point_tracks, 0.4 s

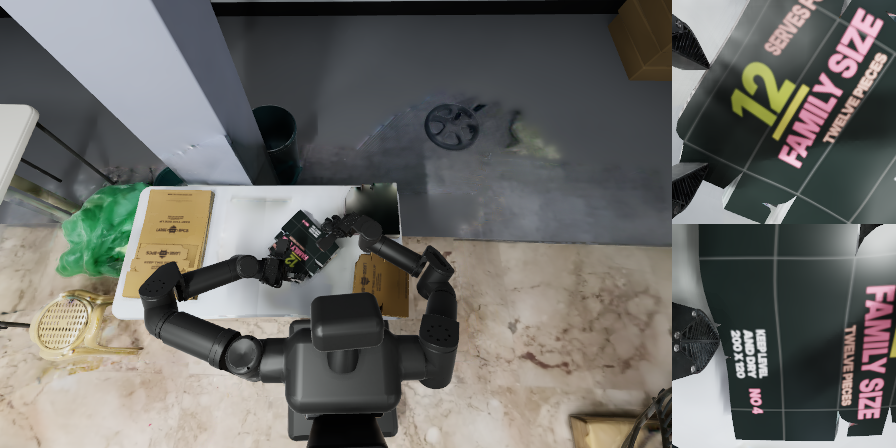R -55 11 1327, -40 5 91, -62 -75 -23, 0. L -183 217 1266, 19 24 95, 96 15 -23, 84. Camera 1314, 0 -33 -94
0: (334.3, 225.2, 1.217)
1: (324.9, 228.3, 1.329)
2: (322.1, 224.9, 1.325)
10: (282.1, 273.1, 1.152)
11: (304.0, 277.8, 1.254)
12: (281.2, 273.2, 1.278)

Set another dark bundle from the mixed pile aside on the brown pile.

0: (332.2, 227.5, 1.207)
1: (322.3, 231.0, 1.318)
2: (319.4, 227.6, 1.313)
10: (284.0, 270.4, 1.145)
11: (306.0, 274.5, 1.248)
12: (283.6, 269.7, 1.273)
